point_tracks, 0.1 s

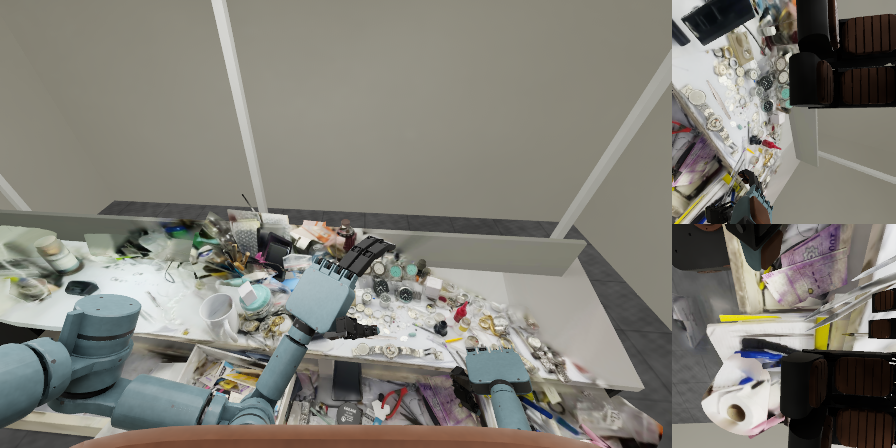R 344 398 652, 19 95 23, -65 30 -70, 103, tips -76 -56 119, -107 -175 113, -81 -184 110, -14 -81 61, 5 -92 52. L 68 148 556, 57 46 69, 18 -88 44, 146, tips -81 47 121, -117 209 88, -92 222 83, -12 83 62, 8 92 53. Base. Camera 750, -1 -78 -63
0: (478.1, 349.4, 0.624)
1: (488.5, 374.8, 0.695)
2: (473.7, 412.7, 0.609)
3: (-0.076, -0.056, 0.119)
4: (-0.107, -0.175, 0.113)
5: (-0.081, -0.184, 0.110)
6: (-0.014, -0.081, 0.061)
7: (0.005, -0.092, 0.052)
10: (335.9, 278.5, 0.473)
11: (374.5, 258.9, 0.592)
12: (364.1, 341.6, 0.520)
13: (-0.081, 0.047, 0.121)
14: (-0.117, 0.209, 0.088)
15: (-0.092, 0.222, 0.083)
16: (-0.012, 0.083, 0.062)
17: (0.008, 0.092, 0.053)
base: (0.000, 0.000, 0.000)

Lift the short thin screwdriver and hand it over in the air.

0: (478.1, 349.4, 0.624)
1: (488.4, 375.0, 0.694)
2: (473.9, 412.4, 0.609)
6: (-0.014, -0.081, 0.062)
7: (0.005, -0.092, 0.053)
10: (335.8, 278.8, 0.473)
11: (374.5, 258.9, 0.592)
12: (364.2, 341.9, 0.519)
14: (-0.118, 0.209, 0.088)
16: (-0.012, 0.082, 0.061)
